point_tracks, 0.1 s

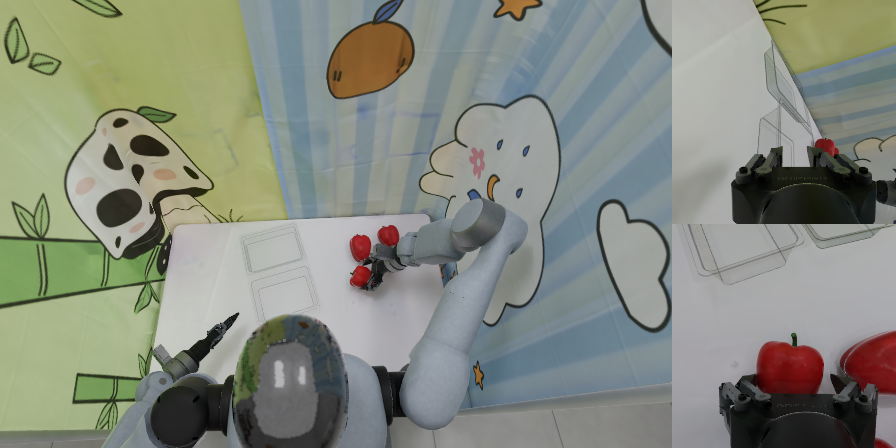R 94 189 1326, -46 38 81, 12 -87 48, 88. L -321 296 1183, 53 -51 67, 40 -55 -73, 31. Camera 1294, 0 -48 -88
0: (380.8, 267.4, 1.229)
1: (360.9, 291.4, 1.300)
2: (363.5, 263.0, 1.351)
10: (206.2, 344.3, 1.102)
11: (236.9, 313.9, 1.164)
12: (233.6, 319.7, 1.202)

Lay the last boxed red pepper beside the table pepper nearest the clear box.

0: (383.5, 263.9, 1.199)
1: (363.0, 288.7, 1.270)
2: (365.6, 259.6, 1.322)
10: (206.2, 344.4, 1.102)
11: (236.9, 313.9, 1.164)
12: (233.6, 319.8, 1.202)
